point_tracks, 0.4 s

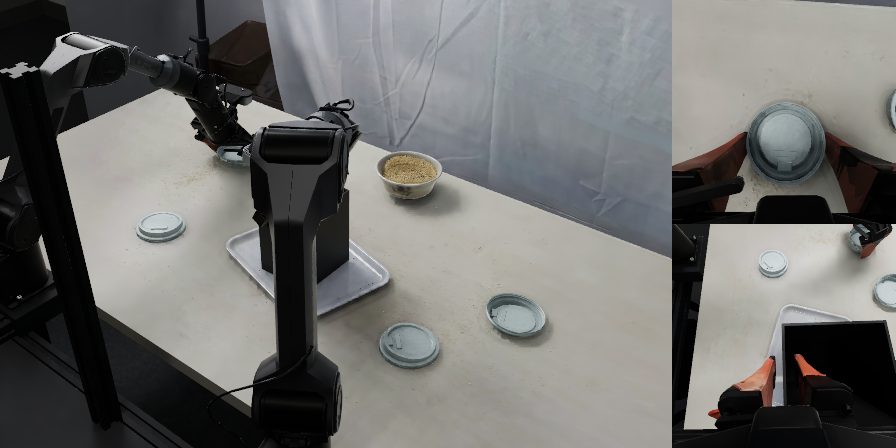R -89 -7 1249, -38 54 75, 63 -44 64, 26. L -204 -146 1638, 27 52 81, 82 33 -47, 90. Camera 834, -1 -82 -57
0: (307.0, 175.0, 1.159)
1: (270.1, 225.8, 1.235)
2: (289.5, 213.1, 1.264)
10: (215.0, 117.2, 1.541)
11: (258.1, 161.1, 1.612)
12: (217.7, 146.0, 1.665)

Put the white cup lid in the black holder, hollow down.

0: (316.0, 153.5, 1.109)
1: (272.8, 202.2, 1.187)
2: (295.1, 191.8, 1.215)
10: (210.4, 96.1, 1.486)
11: (255.8, 143.7, 1.550)
12: (218.7, 128.2, 1.609)
